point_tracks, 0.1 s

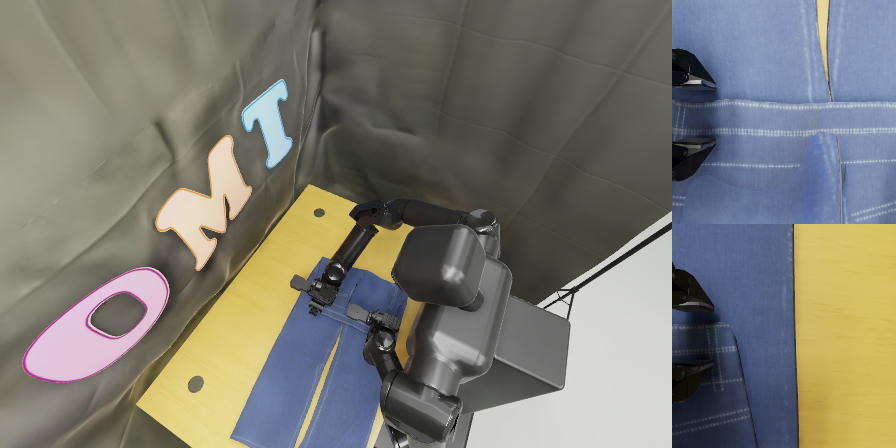R -82 346 1325, -20 53 83, 41 -72 56, 43. L 146 427 1268, -10 46 88, 40 -79 46, 44. Camera 1309, 0 -57 -82
0: (320.7, 297.9, 1.226)
1: (312.7, 314.4, 1.307)
2: (319.5, 301.2, 1.342)
10: (379.4, 326.4, 1.162)
11: (375.5, 324.4, 1.282)
12: (369.9, 339.6, 1.253)

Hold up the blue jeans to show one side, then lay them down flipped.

0: (320.2, 297.7, 1.227)
1: (312.0, 314.2, 1.308)
2: (318.9, 300.8, 1.344)
10: (379.3, 327.0, 1.164)
11: (375.4, 325.1, 1.284)
12: (369.6, 340.4, 1.254)
